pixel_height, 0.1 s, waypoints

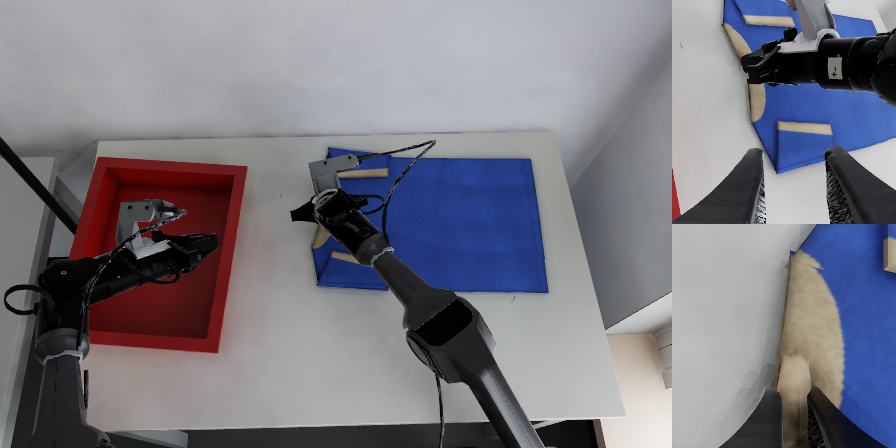R -22 1016 501, -14 88 45, 97 2 25, 12. L -200 805 338, 65 53 54, 74 -60 -30, 28. Camera 1035, 0 91 42, 100 0 0

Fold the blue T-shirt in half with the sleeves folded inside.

R343195080508508521488 L205243229500501500501
